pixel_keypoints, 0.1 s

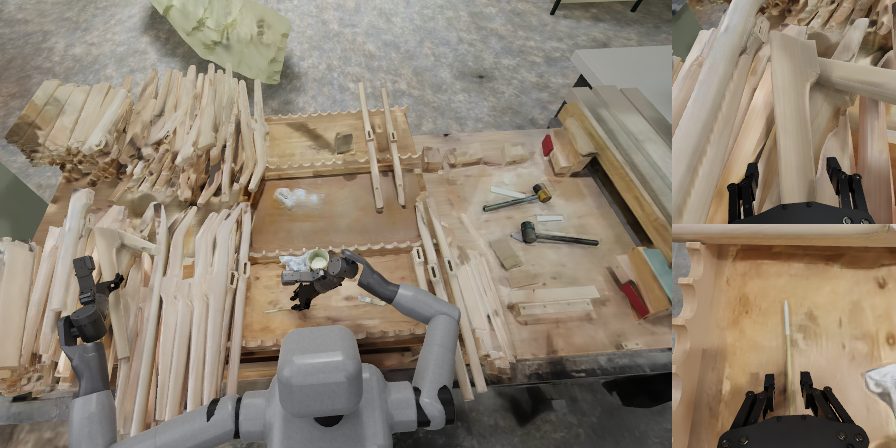R -143 270 1209, -66 53 54, -16 -80 58, 26. L -720 174 1102, -41 -31 86, 90 -26 34, 68. Camera 1206, 0 -56 -83

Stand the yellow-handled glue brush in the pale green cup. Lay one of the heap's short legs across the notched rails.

R481600520460628522460614517 L267609521287578519259589522
